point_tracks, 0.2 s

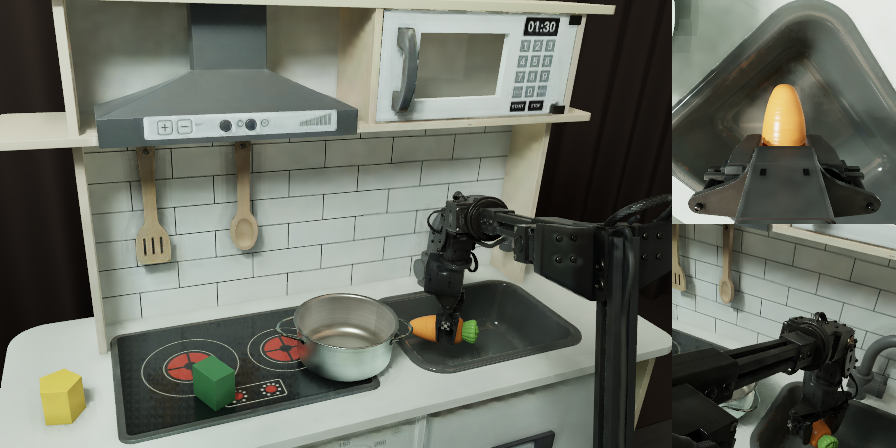R 147 131 778, -2 91 42, 30 -40 87, 36. Camera 416, 4 -92 -38
0: (459.4, 242.7, 0.727)
1: (446.0, 337.0, 0.754)
2: (452.0, 313.6, 0.802)

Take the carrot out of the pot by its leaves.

0: (459.1, 249.0, 0.732)
1: (445.8, 341.7, 0.760)
2: (450.9, 320.9, 0.804)
